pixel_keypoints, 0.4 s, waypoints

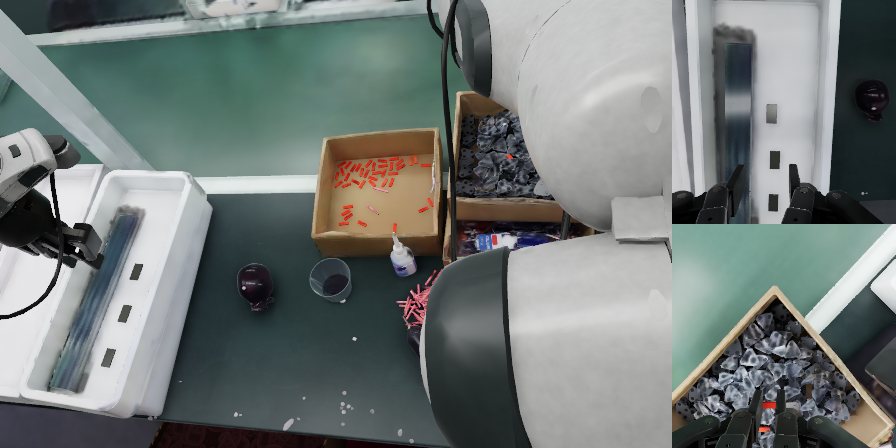R 303 -159 814, 25 46 85, 55 66 -52, 16. L -353 50 834, 24 46 85, 95 4 -30, 40. Camera 866, -25 -46 -85

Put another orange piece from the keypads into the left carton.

R660251507654340501668345513 L190493500266555501232551499
